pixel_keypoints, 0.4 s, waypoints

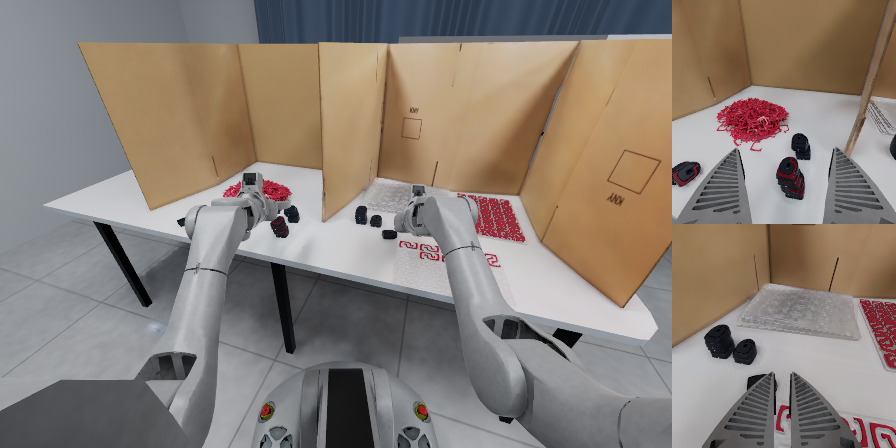R 229 -2 912, 7 5 100, 100 5 -7, 20. L -212 -66 864, -2 -16 99, 100 0 2, 118. Base. Camera 576, 0 -84 -55

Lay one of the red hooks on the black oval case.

R591519444581522450590524447 L424475500456469500411469500 B500500500
